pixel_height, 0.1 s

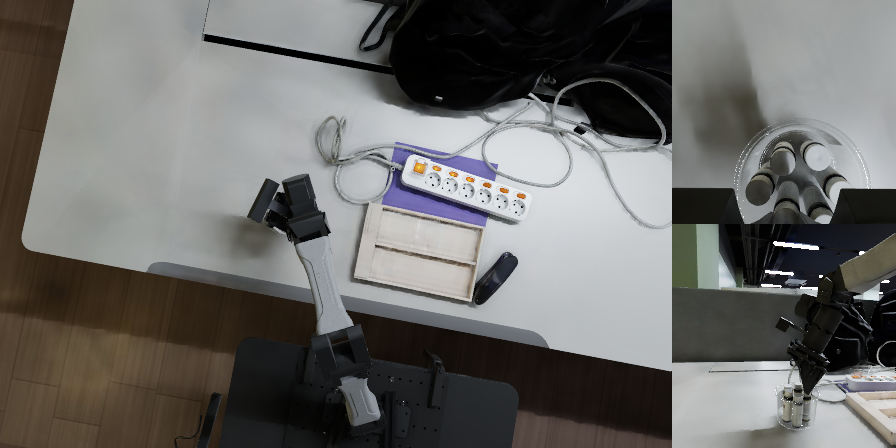R -105 1416 107, -41 89 17, 43 2 90, 18. Camera 1508, -1 100 7, 100 1 0

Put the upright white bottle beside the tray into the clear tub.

R299224086498501499494
